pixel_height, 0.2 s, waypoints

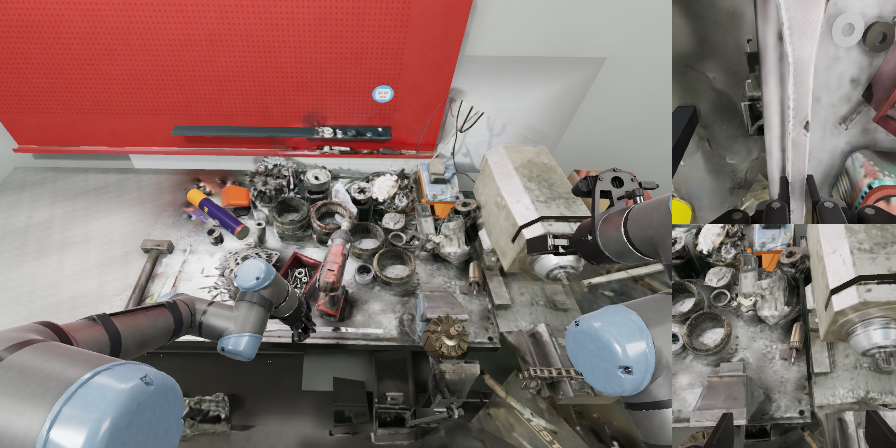R 410 518 406, 3 86 51, 100 -1 -4, 87. L -57 902 441, 34 94 8, 3 -10 99, 14. Camera 959, 1 74 67, 100 -1 0

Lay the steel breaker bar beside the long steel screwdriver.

R555251441500500500501 L309327059501500501486
